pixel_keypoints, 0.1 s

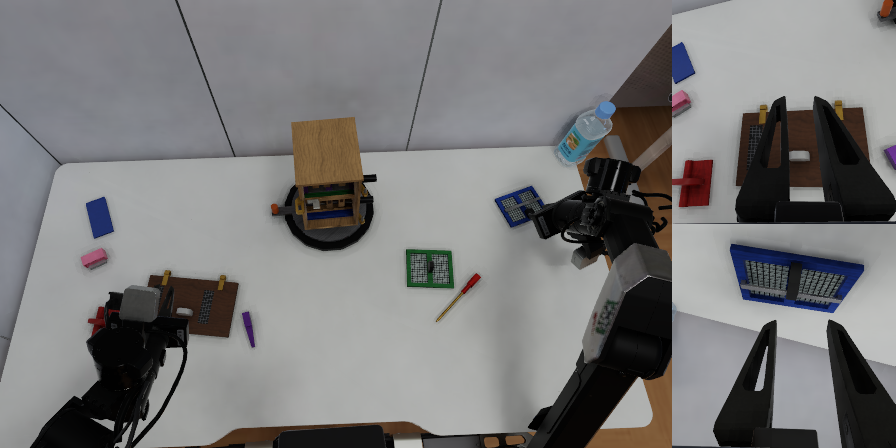R 409 -24 907, -12 -10 99, -89 44 -7, 32. L -275 111 721, -2 -63 78, 98 13 13, 19. Camera 879, -1 -42 -91

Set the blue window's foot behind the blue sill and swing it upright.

R745485505717472506692489503 L305700500340605500318602500
